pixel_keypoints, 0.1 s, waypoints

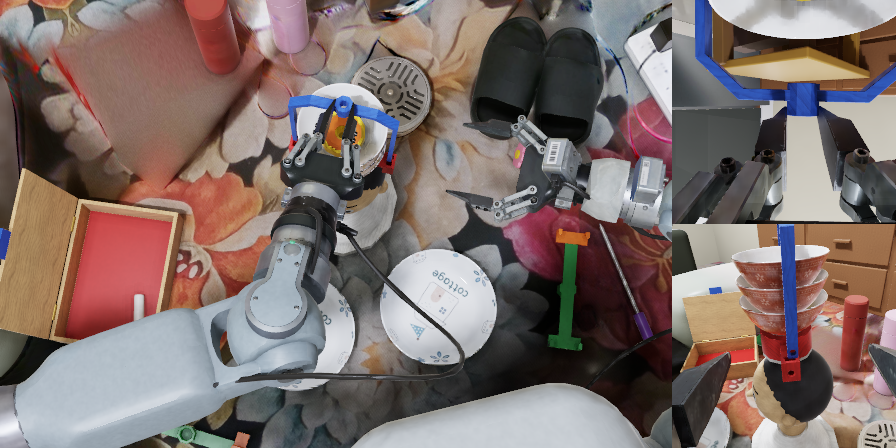R 153 -83 1126, -95 -22 23, 27 -94 20, 89. L 7 -132 1031, 23 -80 55, -97 -22 8, 20. Camera 1436, 0 -21 -98

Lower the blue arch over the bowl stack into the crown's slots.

R716432500611465499631340500 L482453502498330502515334504
